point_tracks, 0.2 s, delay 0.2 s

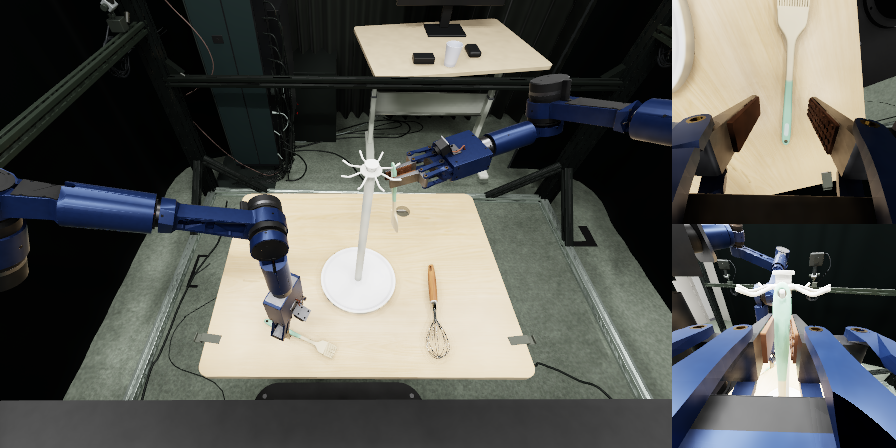R 114 -90 620, -94 32 -8, -30 -73 61, 14. L -107 243 776, 1 63 77, -40 71 -58, 50. Base. Camera 803, -1 -64 -77
0: (451.2, 158.5, 0.630)
1: (398.4, 183.1, 0.610)
2: (391.0, 171.8, 0.631)
10: (285.5, 302.4, 0.683)
11: (284.7, 337.4, 0.756)
12: (298.6, 311.8, 0.796)
base: (0.000, 0.000, 0.000)

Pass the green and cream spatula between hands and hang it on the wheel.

0: (446.4, 165.6, 0.639)
1: (397.2, 190.3, 0.603)
2: (385.2, 171.7, 0.638)
10: (285.5, 302.4, 0.683)
11: (284.7, 337.5, 0.756)
12: (298.7, 311.7, 0.796)
